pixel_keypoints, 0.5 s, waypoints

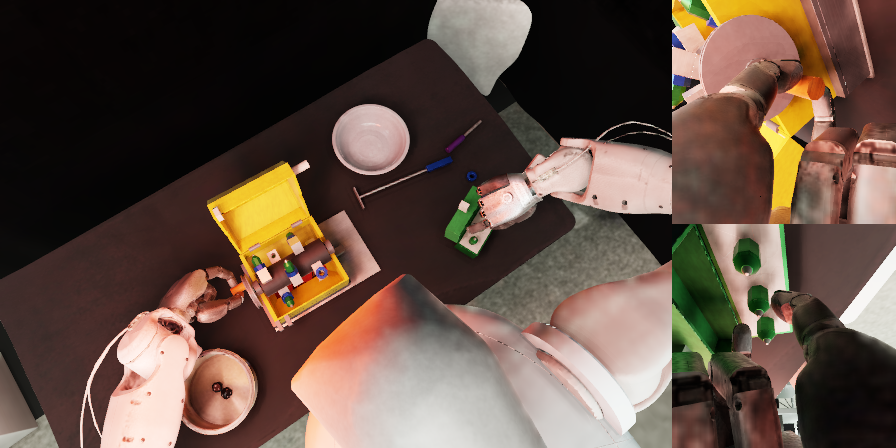R 317 2 1013, -7 27 96, 100 -2 8, 27, tips -52 -75 196, -50 -111 197, -28 -77 96, -8 -81 89, 10 -88 81. L -196 130 945, 64 10 76, -57 -61 55, 15, tips -49 81 192, -48 104 192, -29 79 95, -10 81 92, 9 87 81. Camera 1038, 0 -27 -96

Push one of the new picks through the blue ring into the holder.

R667479517640504516649504514t504494497i503507497 L349599499399592496404602505t500500500
